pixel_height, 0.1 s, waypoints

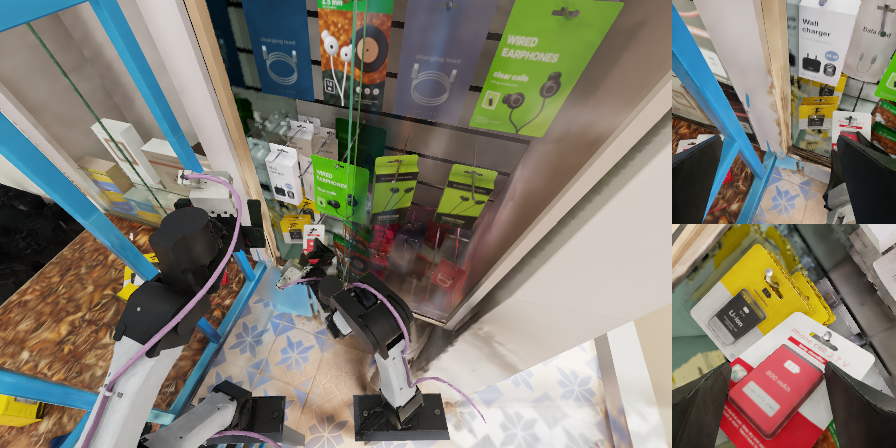R -100 727 486, -50 -13 86, 62 -75 25, 70. L -213 442 376, -3 18 98, 100 7 1, 87. Camera 866, -2 78 62, 100 3 0

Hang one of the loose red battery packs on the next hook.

R309250138500502499459 L235217427499500501501
